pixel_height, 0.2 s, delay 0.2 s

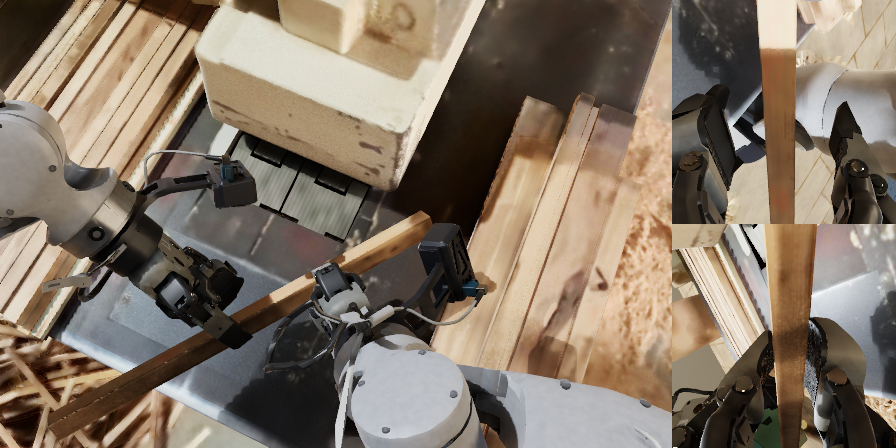R -10 607 158, -28 71 65, 36 70 -62, 21. L -104 599 117, 63 66 -40, 35 -71 -61, 61. Camera 764, 0 94 34, 100 0 0

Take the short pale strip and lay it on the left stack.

R326281157500500500479 L236324158500500500499
